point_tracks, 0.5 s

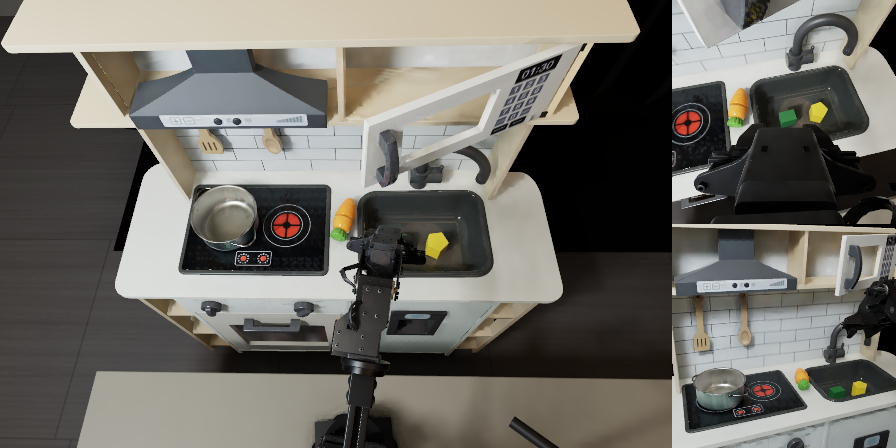R 72 24 596, 20 -26 94, 97 19 -16, 32. Camera 736, -4 -46 -89
0: (379.1, 273.9, 0.483)
1: (370.1, 237.9, 0.600)
2: (407.5, 245.3, 0.592)

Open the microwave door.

0: (344.6, 270.1, 0.398)
1: (359.1, 197.5, 0.495)
2: (403.0, 210.7, 0.484)
